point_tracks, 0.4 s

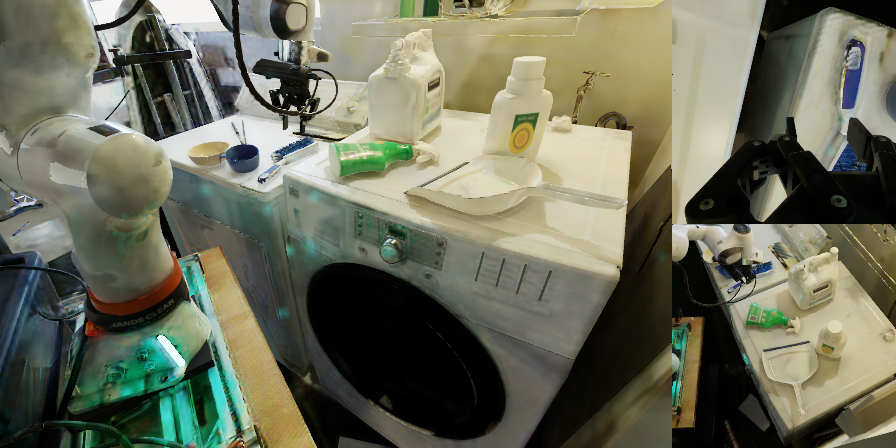R -118 -268 904, -10 80 59, -92 -30 25, 48. Camera 441, -7 -82 -57
0: (294.9, 82.0, 0.834)
1: (304.7, 130.4, 0.896)
2: (283.0, 125.0, 0.913)

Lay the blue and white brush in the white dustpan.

0: (280.2, 94.2, 0.871)
1: (291.9, 139.7, 0.932)
2: (271.4, 135.1, 0.951)
